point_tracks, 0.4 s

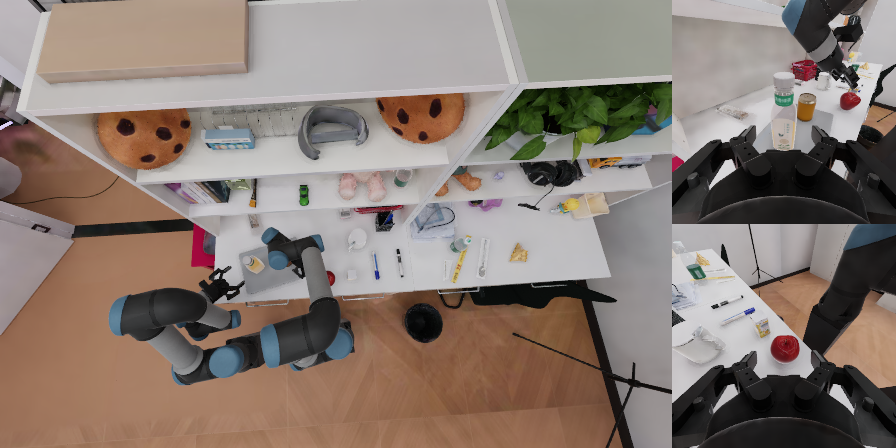R -92 208 1413, 64 56 52, -53 82 -23, 85. L -449 230 1384, 64 -52 57, 72 67 -19, 85. Camera 1553, 0 -28 -96
0: (297.8, 255.9, 1.351)
1: (322.2, 259.6, 1.425)
2: (309.9, 278.8, 1.401)
10: (213.8, 292.1, 1.315)
11: (244.3, 283.1, 1.374)
12: (229.1, 266.8, 1.394)

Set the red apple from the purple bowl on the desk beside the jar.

done
